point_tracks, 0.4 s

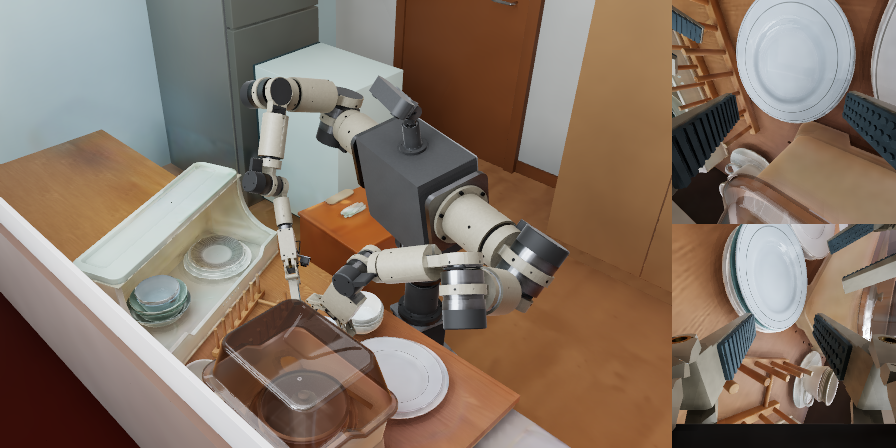R -102 195 1760, 16 95 -26, -3 -26 -96, 49. L -34 258 1672, -36 60 72, 73 66 -18, 76. Base. Head -8 56. Camera 1271, 0 -83 -56
0: (289.5, 255.0, 1.792)
1: (297.4, 301.8, 1.794)
2: (295.2, 297.6, 1.727)
10: (339.6, 304.4, 1.585)
11: (336.3, 342.8, 1.663)
12: (307.9, 316.1, 1.680)
base: (0.000, 0.000, 0.000)
head: (-0.137, 0.976)

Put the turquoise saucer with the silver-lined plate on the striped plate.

0: (293.9, 253.6, 1.815)
1: (302.3, 299.7, 1.818)
2: (306.4, 294.3, 1.752)
10: (339.6, 304.3, 1.585)
11: (336.3, 342.8, 1.663)
12: (307.9, 316.0, 1.680)
head: (-0.135, 0.976)
